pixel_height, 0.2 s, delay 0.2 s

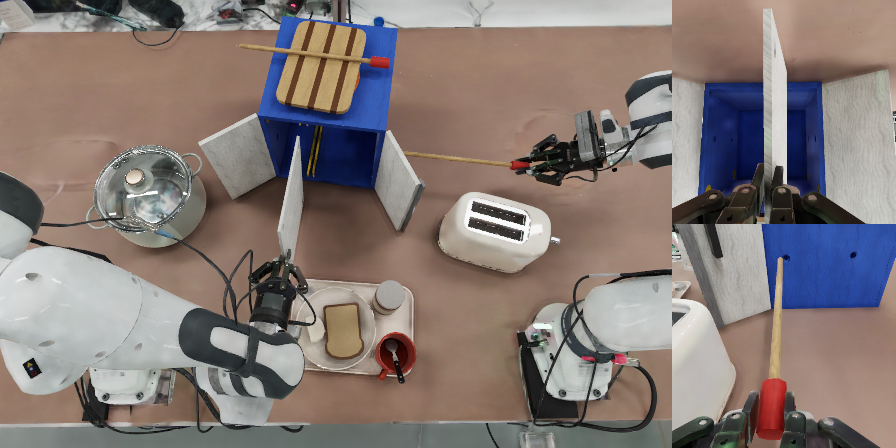R 466 900 490, -81 58 9, 12 1 99, 22. L -117 860 247, 14 29 95, -99 0 14, 6. Camera 1036, 0 94 35, 100 0 0

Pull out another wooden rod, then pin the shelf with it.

R542152240502503501478 L285255176500500500494
